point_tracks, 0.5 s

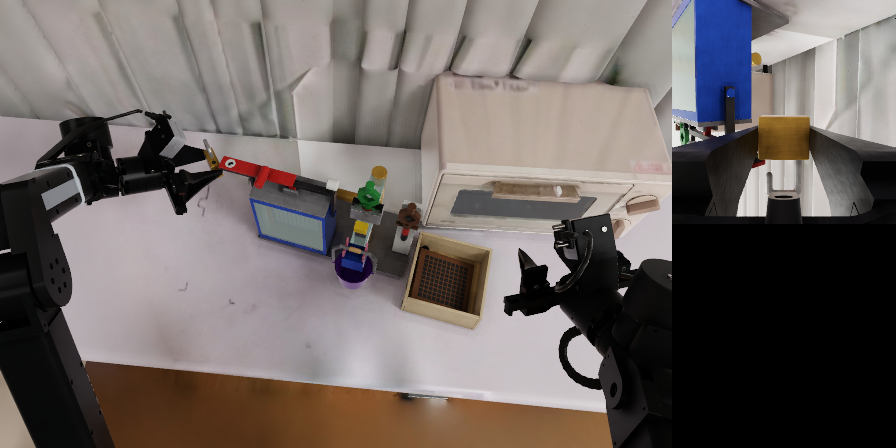R 261 38 633, -19 -50 85, -98 18 -11, 48. L -207 -98 824, 84 -20 51, -45 -78 44, 40. Camera 822, 0 -48 -87
0: (601.6, 315.8, 0.531)
1: (566.3, 249.0, 0.636)
2: (516.4, 259.0, 0.629)
10: (135.4, 175.7, 0.763)
11: (204.9, 152.0, 0.837)
12: (217.3, 178.1, 0.811)

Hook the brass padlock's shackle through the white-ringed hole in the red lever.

0: (601.9, 315.8, 0.531)
1: (566.6, 248.9, 0.637)
2: (516.4, 259.0, 0.629)
10: (139.5, 176.2, 0.760)
11: (213.0, 160.8, 0.826)
12: (217.2, 169.6, 0.817)
